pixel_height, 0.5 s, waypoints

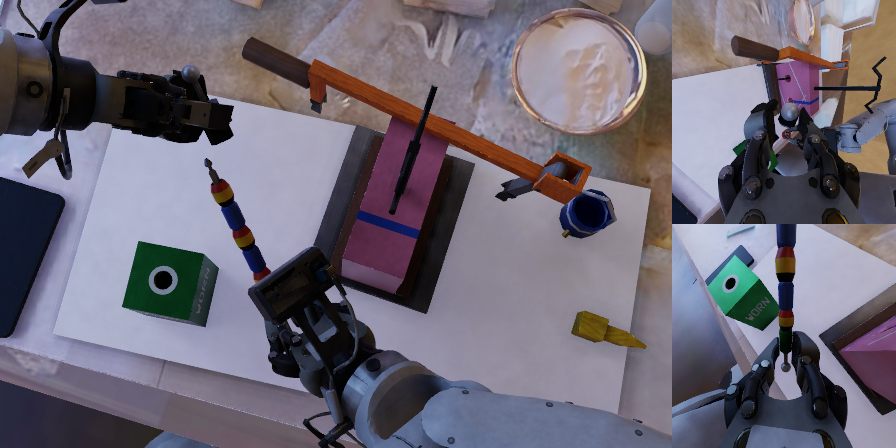R -58 781 71, -61 60 52, 76 26 60, 16. L -113 663 233, 79 61 9, 60 -73 -33, 27. Camera 864, 0 98 20, 100 0 0

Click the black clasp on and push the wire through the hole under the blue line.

R278307083500500500484 L199122203500501501473
